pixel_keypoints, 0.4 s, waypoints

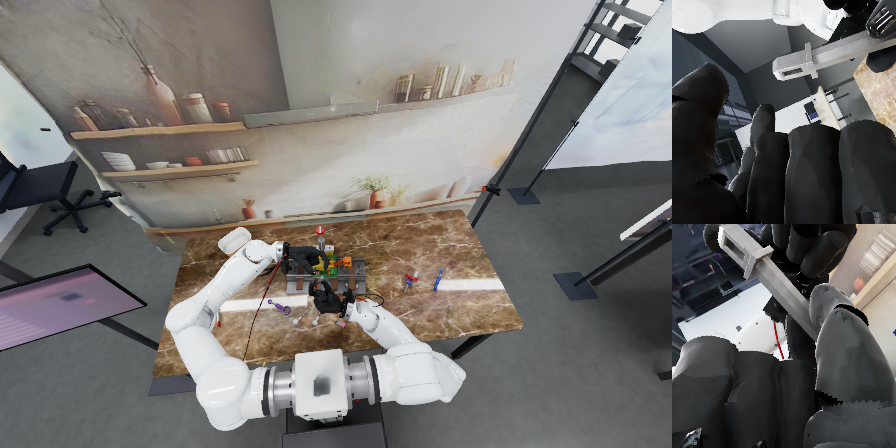R -73 214 1050, -39 -87 29, 86 -24 44, 11, tips 16 -133 202, 20 -152 184, -24 -127 100, -12 -128 91, 9 -120 81. L -59 162 970, 53 59 -61, 84 -25 48, 34, tips -28 123 204, -16 159 196, -28 125 101, -16 123 93, 2 118 87. Camera 1262, -2 -62 -79

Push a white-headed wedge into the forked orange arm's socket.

R493630500478585502484583498t500499500 L448538468472574520459585500t500500500i500500500
